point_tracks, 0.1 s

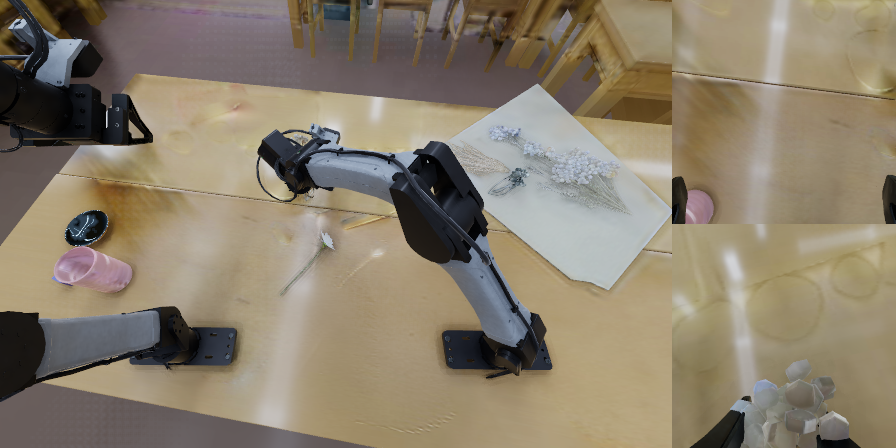R -28 -148 710, 24 -33 92, 94 32 -13, 27. L -342 -135 417, 3 1 100, 100 0 -3, 98. Camera 617, -1 -46 -89
0: (310.5, 174.4, 0.600)
1: (317.1, 164.5, 0.713)
2: (333.8, 169.7, 0.707)
10: (18.4, 98.7, 0.297)
11: (150.2, 135.2, 0.415)
12: (75.1, 136.0, 0.419)

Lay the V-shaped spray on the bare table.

0: (310.4, 181.0, 0.614)
1: (323.8, 171.0, 0.724)
2: (330.8, 173.0, 0.720)
10: (18.5, 98.7, 0.297)
11: (150.2, 135.2, 0.415)
12: (75.2, 136.0, 0.419)
